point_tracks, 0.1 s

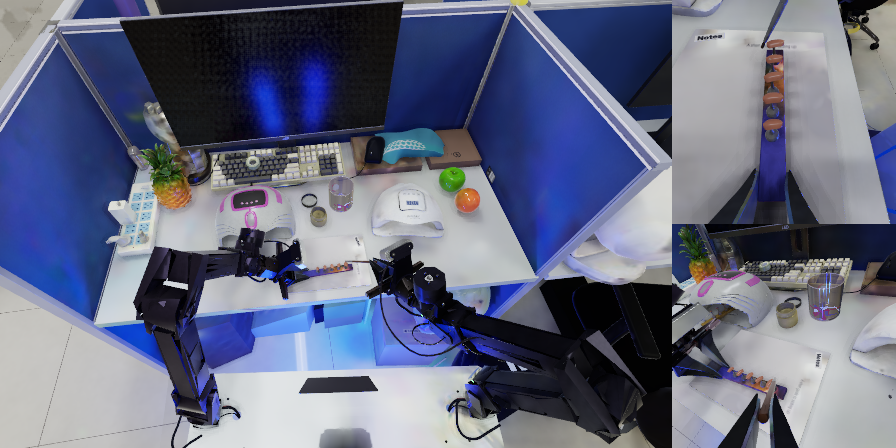R 92 92 847, -59 -45 67, 81 -37 46, 6. L -85 137 963, 79 22 57, 19 81 -56, 18. Camera 886, 0 -57 -82
0: (410.0, 290.6, 0.766)
1: (369.9, 264.3, 0.841)
2: (378.0, 259.8, 0.852)
10: (266.1, 267.1, 0.895)
11: (306.3, 279.5, 0.953)
12: (304.4, 267.5, 0.974)

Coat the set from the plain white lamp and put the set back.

0: (410.0, 290.6, 0.766)
1: (370.8, 263.7, 0.842)
2: (377.0, 260.2, 0.851)
10: (266.1, 267.1, 0.894)
11: (305.8, 276.7, 0.958)
12: (304.9, 270.2, 0.969)
